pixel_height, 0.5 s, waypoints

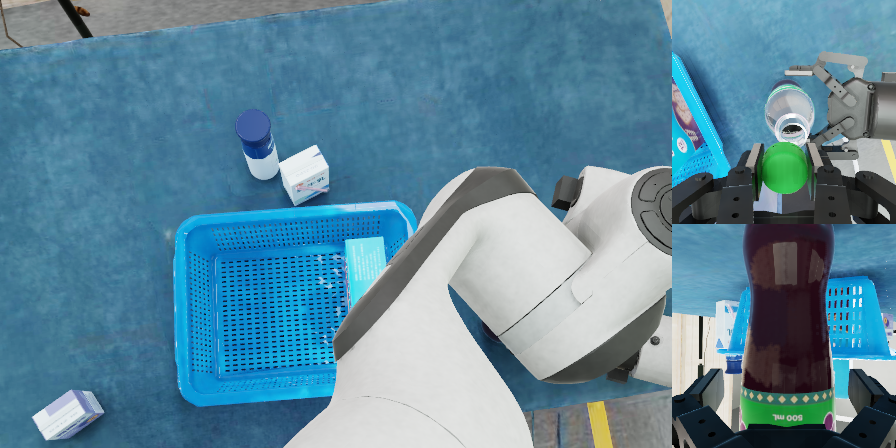R 252 973 134, -92 26 29, -30 1 -95, 85. L 241 796 133, 1 100 -1, 96 -1 -28, 28. Camera 1086, 0 97 26, 100 0 0

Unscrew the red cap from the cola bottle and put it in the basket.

R555323127499499499501 L378307230500531501472
